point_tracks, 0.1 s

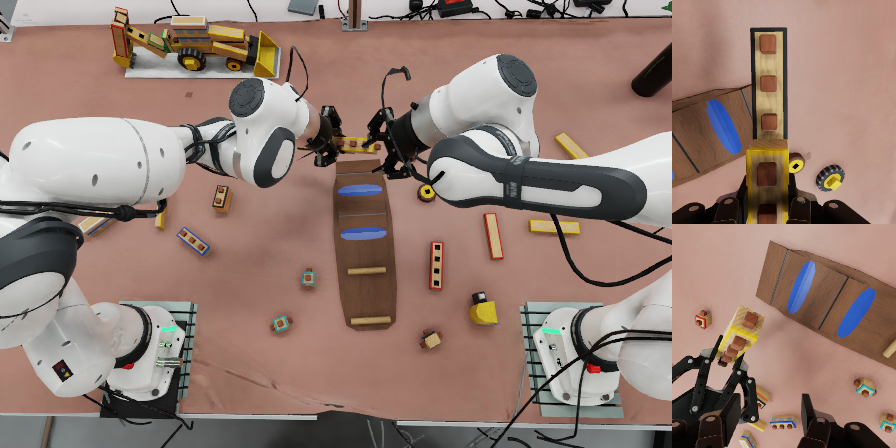R 76 -140 841, -47 17 86, 36 93 1, 54. L 10 -191 962, 44 3 90, 14 -99 -3, 32. Camera 1057, -3 -31 -95
0: (408.2, 136.4, 0.737)
1: (365.8, 140.5, 0.841)
2: (378.6, 173.6, 0.842)
10: (316.1, 132.2, 0.854)
11: (341.9, 133.3, 0.961)
12: (338.7, 155.1, 0.963)

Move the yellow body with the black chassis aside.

0: (421.0, 127.3, 0.737)
1: (377.4, 125.1, 0.837)
2: (383.5, 160.1, 0.840)
10: (317.2, 125.5, 0.828)
11: (342.7, 130.7, 0.934)
12: (342.3, 139.4, 0.936)
